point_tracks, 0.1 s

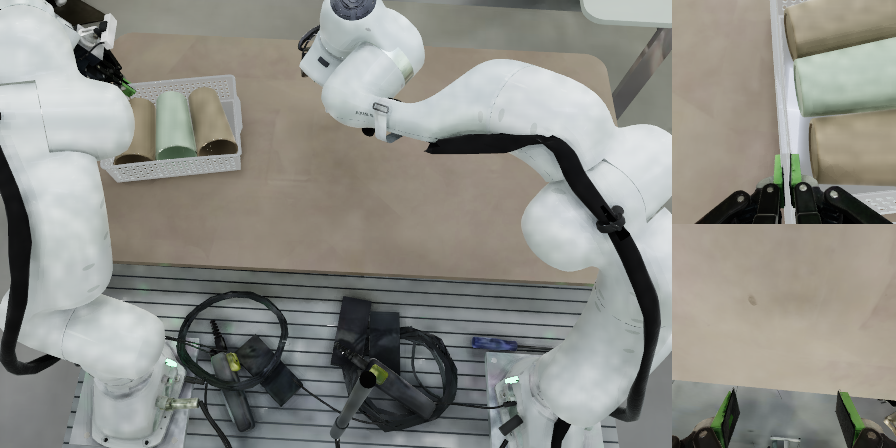R 4 -301 1200, -6 9 99, -99 10 -7, 83. L -456 -296 1302, 55 36 75, 10 87 -49, 8. Camera 1123, 2 -43 -90
0: (342.0, 53.3, 1.081)
1: (363.1, 73.2, 1.204)
2: (312.6, 77.5, 1.197)
10: (80.8, 58.4, 1.212)
11: (128.3, 94.2, 1.295)
12: (129.2, 84.6, 1.309)

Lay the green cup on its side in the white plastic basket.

0: (342.0, 53.2, 1.081)
1: (363.1, 73.1, 1.204)
2: (312.6, 77.5, 1.197)
10: (79.5, 58.0, 1.211)
11: (127.2, 92.6, 1.296)
12: (127.9, 85.7, 1.306)
